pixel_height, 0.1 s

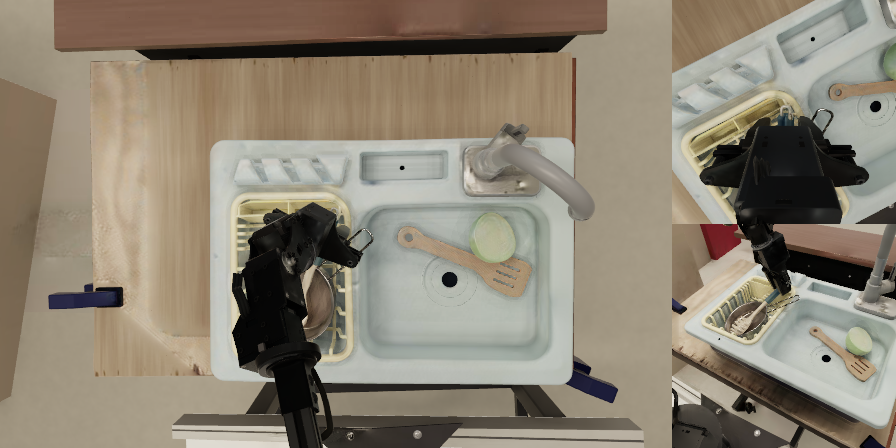R -61 672 -26, 19 96 18, 89 -10 -45, 27. Camera 788, -7 100 -3, 100 7 0

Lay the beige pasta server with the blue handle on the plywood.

R327230109499502498499
